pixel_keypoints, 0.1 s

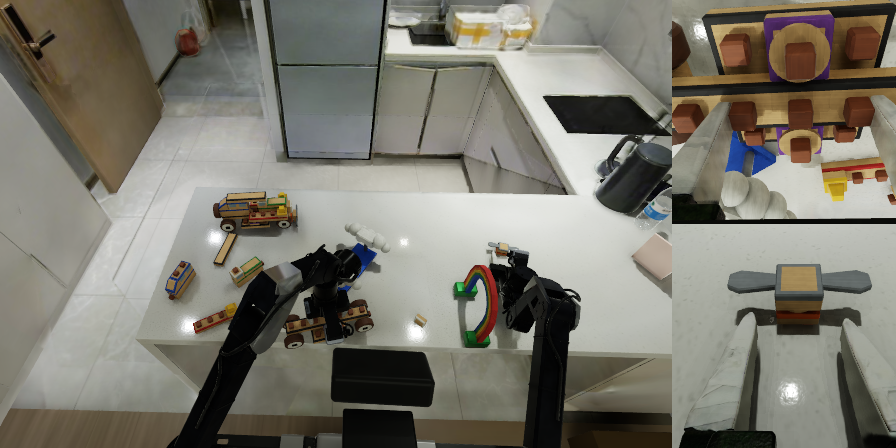R 541 109 1130, 25 -55 80, 97 20 -16, 50. L -23 243 918, -1 64 77, -97 18 -16, 77. Camera 957, 1 -64 -77

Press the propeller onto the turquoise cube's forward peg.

R671584507656543506675549507 L491605500481641504502634496
